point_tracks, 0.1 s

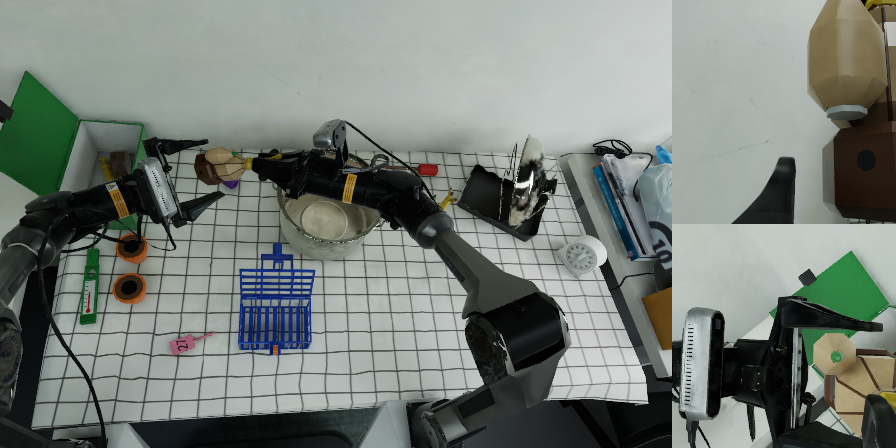R -114 -96 665, -96 -25 9, 20 -45 87, 15. L -210 -89 699, 80 -37 47, 19 90 39, 84. Camera 864, 16 -45 -88
0: (337.2, 180.7, 0.653)
1: (259.1, 166.2, 0.650)
2: (266.9, 159.0, 0.680)
10: (133.1, 194.1, 0.642)
11: (217.4, 198.8, 0.719)
12: (198.2, 138.5, 0.678)

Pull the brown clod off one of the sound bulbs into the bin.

0: (337.2, 180.9, 0.653)
1: (260.8, 164.7, 0.656)
2: (265.3, 160.5, 0.674)
10: (134.6, 192.3, 0.641)
11: (218.5, 195.4, 0.718)
12: (199.4, 137.0, 0.677)
